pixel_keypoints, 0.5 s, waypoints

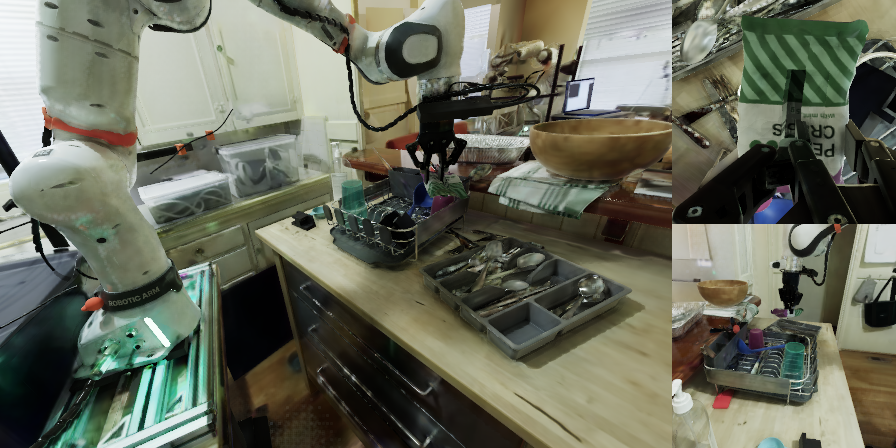R 239 -112 662, 11 89 44, -99 8 10, 26. Camera 443, -11 -90 -43

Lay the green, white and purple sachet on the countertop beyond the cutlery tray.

R615363396615447407605447408
